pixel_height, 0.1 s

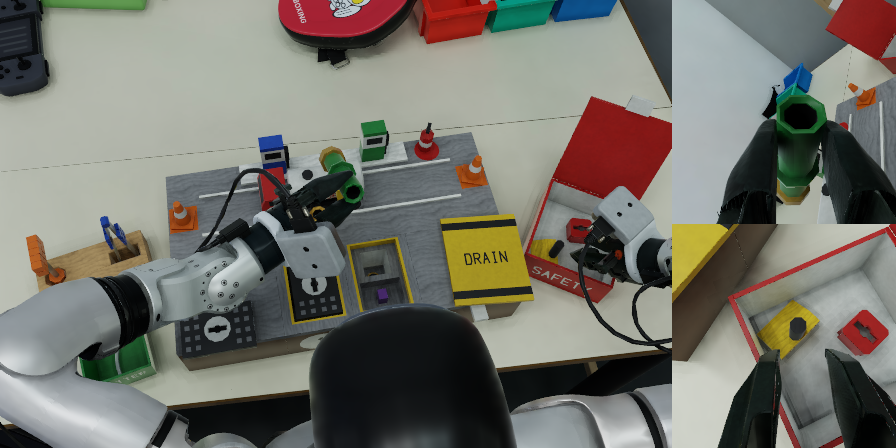R 331 766 370, -41 76 50, 76 -1 65, 26. L 13 587 355, 77 4 64, 37 79 -49, 22. Camera 849, 0 88 47, 100 0 0

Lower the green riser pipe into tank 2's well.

R584249083500500500501 L360193260482494487488
